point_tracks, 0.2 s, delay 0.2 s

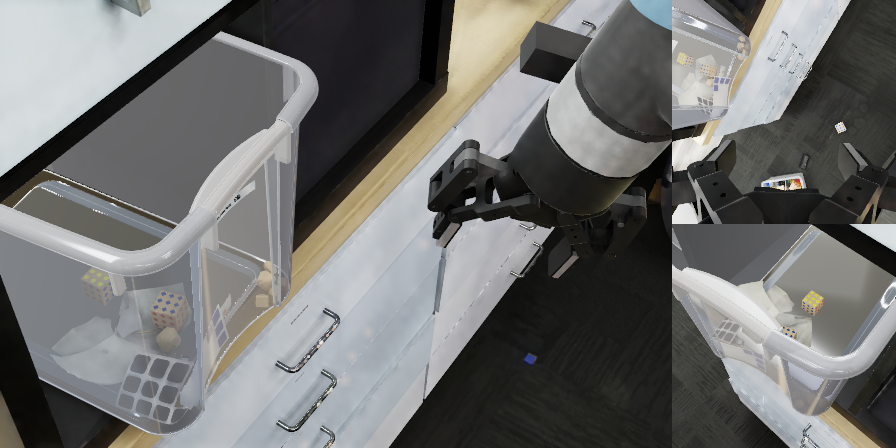R 125 19 761, -27 51 82, 95 25 16, 85. Camera 855, 0 -69 -73
0: (574.0, 159.8, 0.663)
1: (435.3, 231.0, 0.753)
2: (563.7, 265.4, 0.770)

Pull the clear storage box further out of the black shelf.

0: (440.7, 117.9, 0.689)
1: (297.2, 140.3, 0.771)
2: (399.7, 221.2, 0.798)
